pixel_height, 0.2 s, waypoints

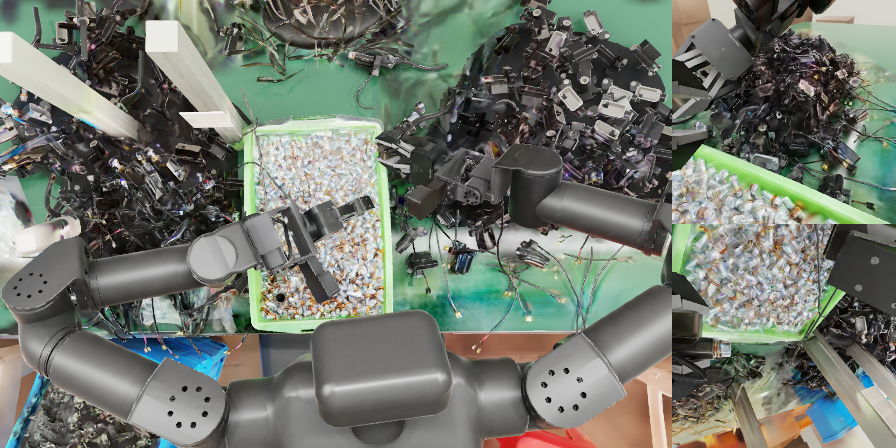R 96 1133 228, -79 48 39, -9 -71 70, 38. L 46 1090 108, 76 55 35, -49 84 -25, 27. Camera 1321, 0 100 7, 100 0 0

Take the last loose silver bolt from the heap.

R377120183485501484462 L358200222480494505501
